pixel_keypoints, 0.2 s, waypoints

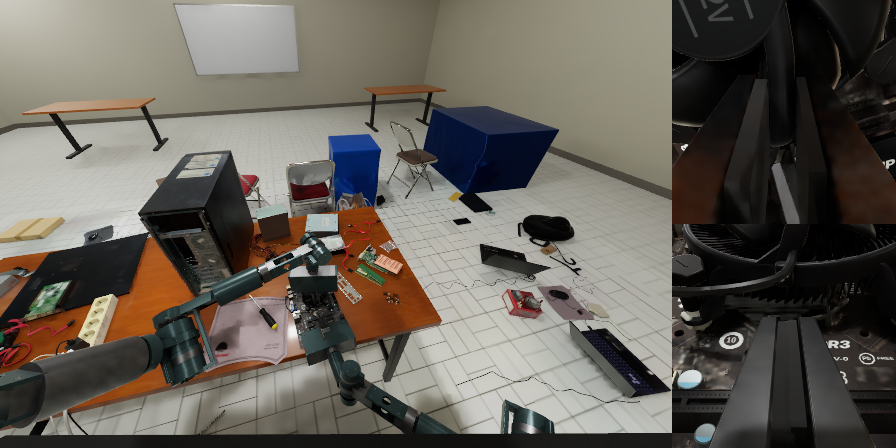R -60 326 805, -32 -30 90, 94 -21 27, 0. L -68 266 811, 3 77 63, 100 -3 0, 6. Base. Camera 790, -1 -78 -63

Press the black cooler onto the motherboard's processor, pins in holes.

R493676501481639502486636502 L478579493483610494478611493 B500500501
